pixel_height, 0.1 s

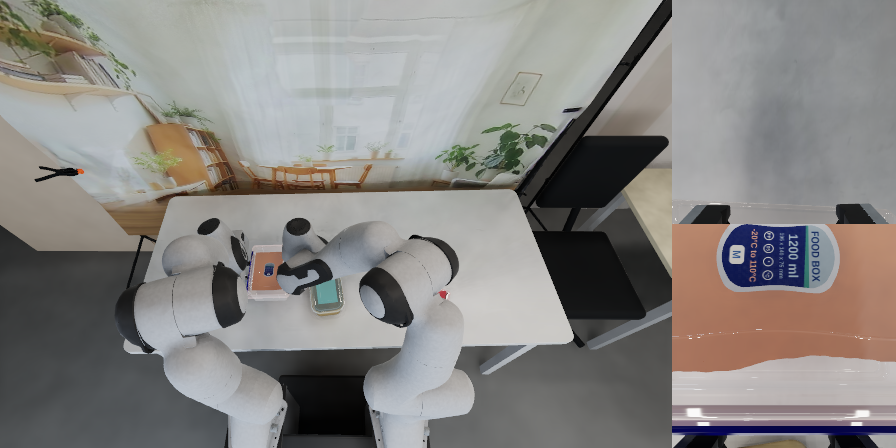R -158 1101 558, -15 99 1, 0 -1 100, 48. L -328 1107 561, 17 99 -1, -5 2 100, 49. Camera 1255, -1 82 57, 100 1 0

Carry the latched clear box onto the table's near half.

R276275151499494504502 L238278153503498496501
